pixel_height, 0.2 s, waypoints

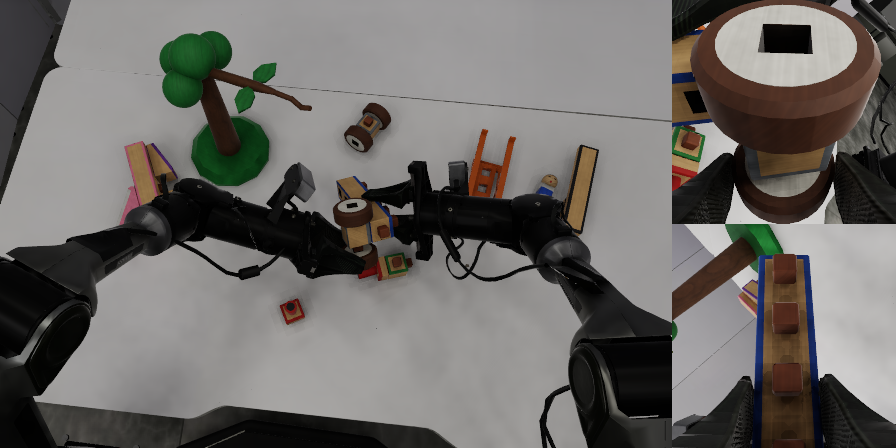R 56 727 295, -87 41 28, 14 74 -66, 31. L 21 712 220, 92 35 -16, 13 -68 -72, 51. Camera 870, 0 94 35, 100 0 0

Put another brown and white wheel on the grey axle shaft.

R376206145501502502488 L351253160500500500489
